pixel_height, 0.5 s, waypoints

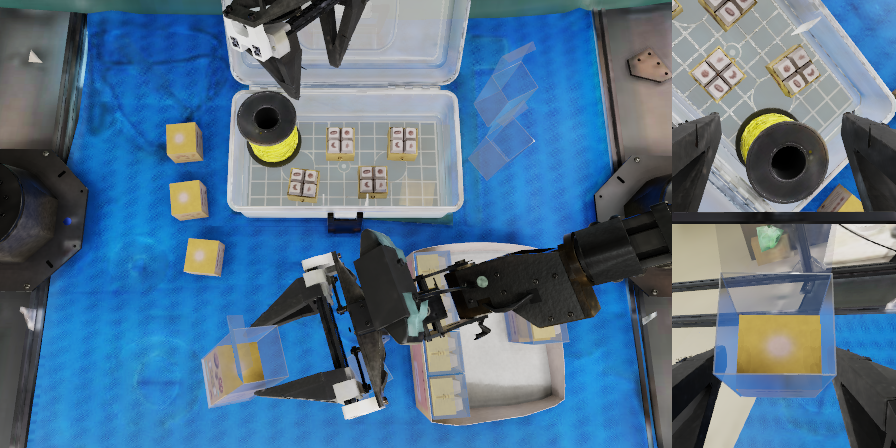R -66 463 -36, -95 7 -30, -28 23 93, 50. L -22 452 264, 14 89 -44, -65 -25 -72, 58. Camera 678, 0 98 20, 100 0 0

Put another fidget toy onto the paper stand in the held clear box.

R256404217526518514489 L398111147550570496499
